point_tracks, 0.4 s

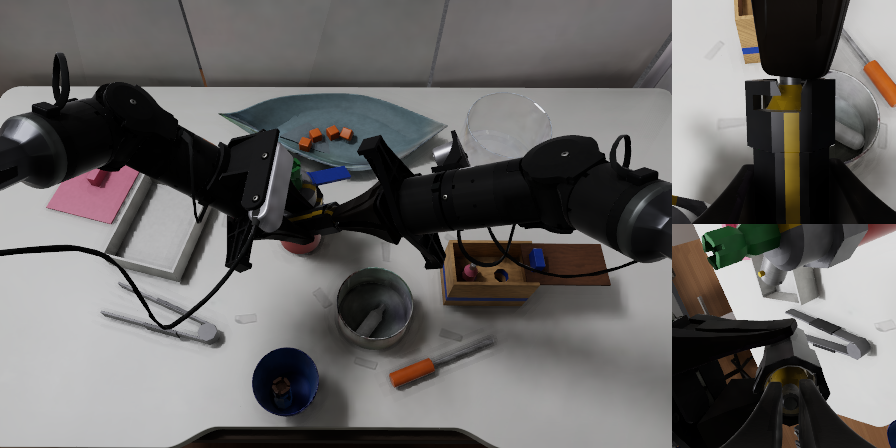R 13 -9 568, -81 11 58, 48 71 52, 7. L -37 -1 599, 72 39 57, -10 87 -48, 28. Camera 706, 0 -48 -88
0: (452.1, 199.9, 0.499)
1: (342.0, 206.4, 0.561)
2: (353.8, 224.6, 0.575)
10: (212.9, 175.9, 0.531)
11: (300.5, 241.9, 0.587)
12: (305.9, 205.1, 0.610)

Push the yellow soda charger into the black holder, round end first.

0: (451.4, 199.9, 0.499)
1: (337.6, 200.9, 0.557)
2: (356.5, 230.3, 0.580)
10: (211.8, 174.8, 0.530)
11: (300.5, 236.3, 0.589)
12: (304.8, 207.5, 0.607)
